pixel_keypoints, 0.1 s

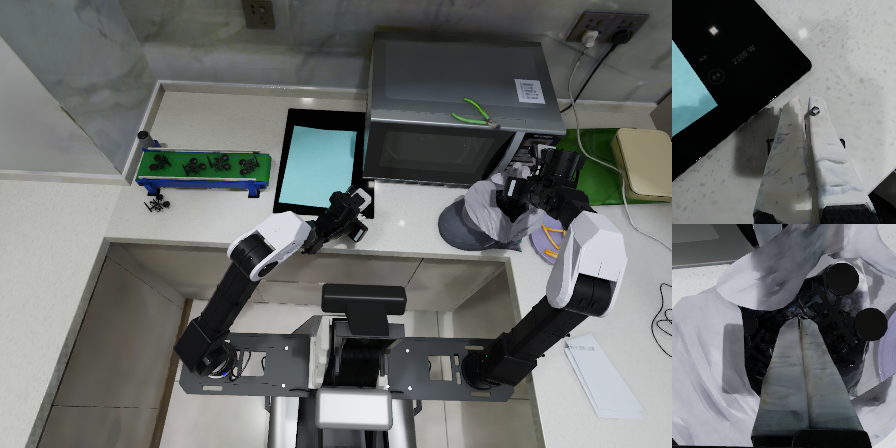R 466 -96 927, 11 -24 96, 98 19 -6, 4. L 71 -16 1032, 55 -18 82, 69 65 -32, 4. Camera 970, 2 -46 -89

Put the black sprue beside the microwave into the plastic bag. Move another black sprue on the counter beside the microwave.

R699460517676449515682450516 L509507509533498509529493506
